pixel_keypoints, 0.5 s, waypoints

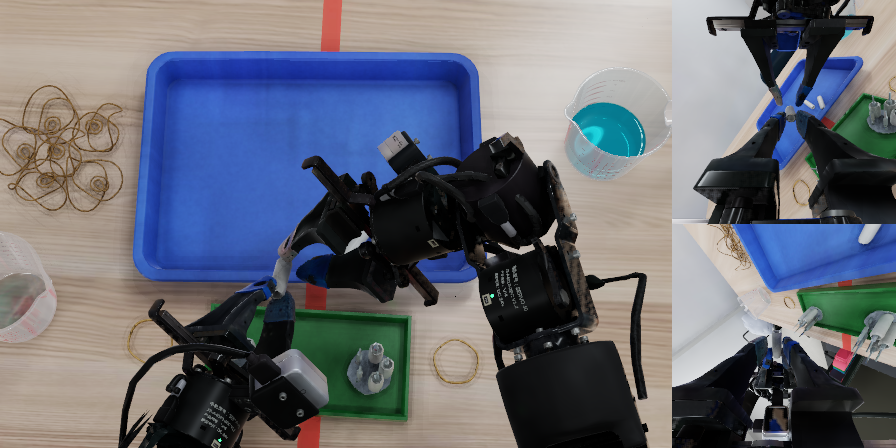R -33 29 789, -77 26 58, 59 64 49, 18. L -48 54 776, 40 -74 54, 57 66 49, 13. Camera 900, 0 -32 -95

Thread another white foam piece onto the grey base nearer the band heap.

R593492489456524489488572492 L366805486448630486428598489
